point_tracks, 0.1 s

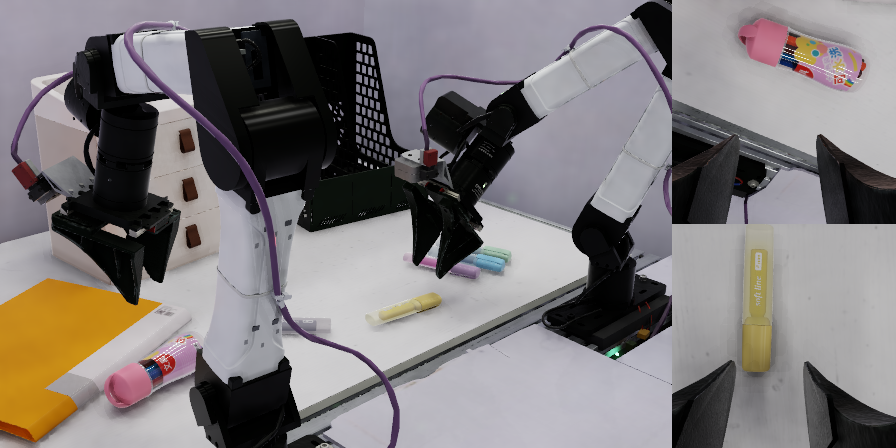R 129 52 1262, -61 78 -16, -60 -32 73, 45. L -218 63 995, -21 88 43, 32 -36 88, 52. Camera 580, 0 -93 -37
0: (478.1, 195.5, 1.281)
1: (444.1, 269.7, 1.238)
2: (412.7, 253.3, 1.286)
10: (152.6, 184.2, 0.943)
11: (155.2, 268.3, 1.027)
12: (121.9, 295.3, 0.963)

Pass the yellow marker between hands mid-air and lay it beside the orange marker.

0: (481.0, 191.9, 1.281)
1: (449.6, 265.6, 1.233)
2: (416.2, 250.4, 1.280)
10: (152.6, 184.3, 0.943)
11: (155.0, 268.6, 1.026)
12: (121.9, 295.4, 0.963)
